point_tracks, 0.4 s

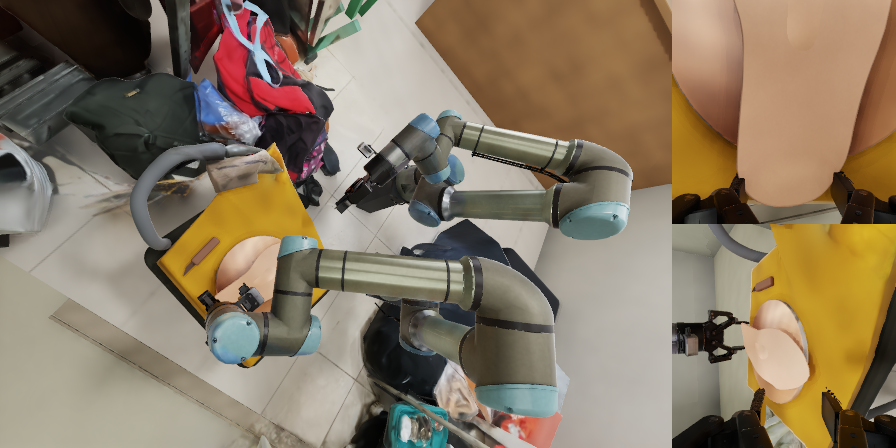R 13 -49 797, -74 66 15, -5 -26 96, 49. L -297 223 731, -44 13 89, 58 80 17, 69. Camera 1244, 44 -14 -89
0: (373.3, 176.4, 0.779)
1: (341.4, 208.8, 0.763)
2: (339.9, 203.7, 0.830)
10: (223.6, 319.3, 0.625)
11: (230.3, 324.6, 0.739)
12: (207.8, 298.5, 0.724)

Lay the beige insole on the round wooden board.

0: (373.3, 176.4, 0.779)
1: (341.4, 208.7, 0.764)
2: (339.9, 203.7, 0.829)
10: (223.3, 318.9, 0.629)
11: (225.8, 319.3, 0.741)
12: (212.1, 303.4, 0.732)
